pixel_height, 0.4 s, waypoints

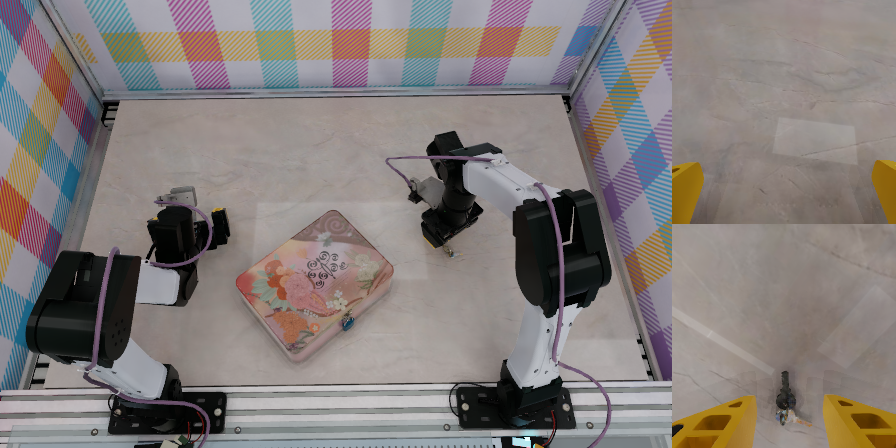R 212 907 489, -1 100 1, 81 0 59, 36. L -304 897 527, -13 49 86, 99 -1 16, 94. Camera 943, -1 87 49, 100 1 0

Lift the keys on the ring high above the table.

R442240015498500499495 L192217046
